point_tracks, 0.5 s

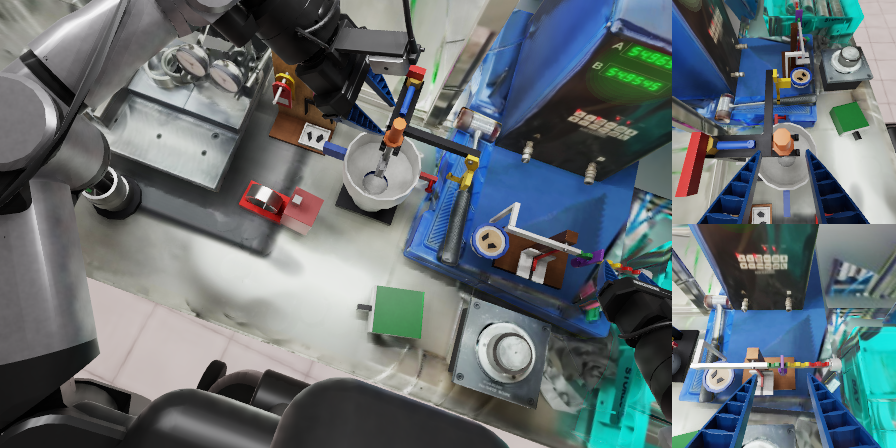R 395 69 613, 19 -46 87, 95 33 -3, 49. L 64 -151 624, 63 43 64, -35 90 -26, 44. Camera 882, 6 -26 -96
0: (664.1, 333.3, 0.509)
1: (600.3, 266.2, 0.614)
2: (649.1, 282.8, 0.612)
10: (326.0, 57.5, 0.547)
11: (374.5, 134.6, 0.616)
12: (389.3, 96.2, 0.632)

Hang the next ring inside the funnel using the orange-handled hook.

0: (664.1, 333.2, 0.509)
1: (600.1, 266.1, 0.614)
2: (649.4, 283.0, 0.612)
10: (338.7, 69.8, 0.562)
11: (384.3, 143.8, 0.631)
12: (398.5, 105.8, 0.648)
